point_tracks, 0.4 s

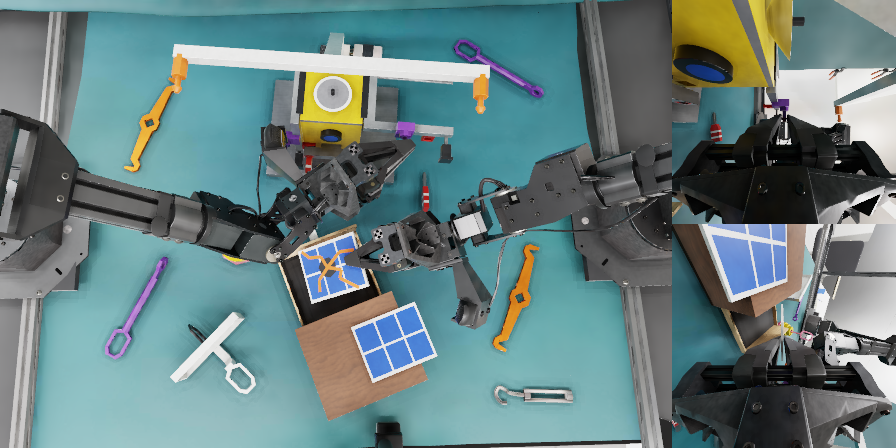R 29 49 678, -84 32 44, -48 -3 -88, 3. L 84 -96 649, 81 -58 12, 1 -19 -98, 8. Camera 778, 0 -20 -98
0: (441.4, 232.6, 0.625)
1: (361.6, 260.3, 0.689)
2: (354.0, 261.0, 0.668)
10: (325.7, 202.5, 0.634)
11: (403.3, 145.1, 0.635)
12: (400.2, 152.4, 0.663)

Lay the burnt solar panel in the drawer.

0: (428.0, 240.8, 0.651)
1: (352.0, 266.9, 0.713)
2: (345.4, 267.5, 0.696)
10: (323.4, 205.4, 0.646)
11: (398.9, 150.7, 0.654)
12: (396.4, 155.7, 0.674)
